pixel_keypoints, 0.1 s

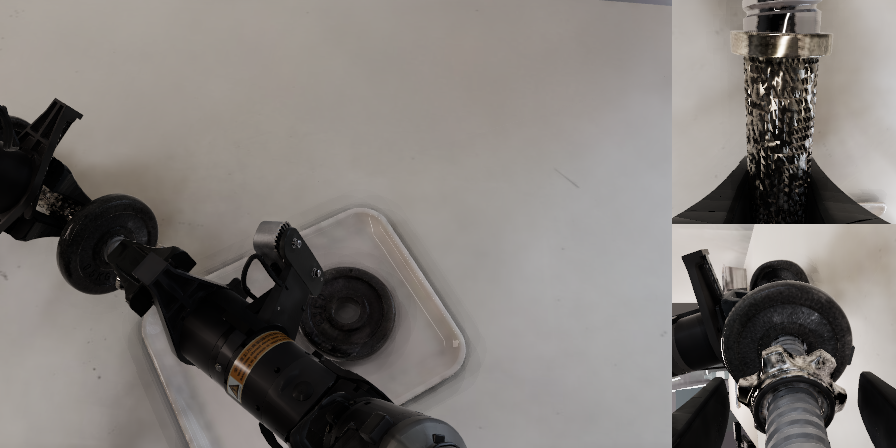R -152 46 590, -72 -41 56, 29 55 78, 68. L -244 -9 672, 43 34 84, 54 -84 6, 23. Camera 647, 0 -48 -88

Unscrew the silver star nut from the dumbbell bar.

R416691503316518523320642478 L137407500247472499235499501
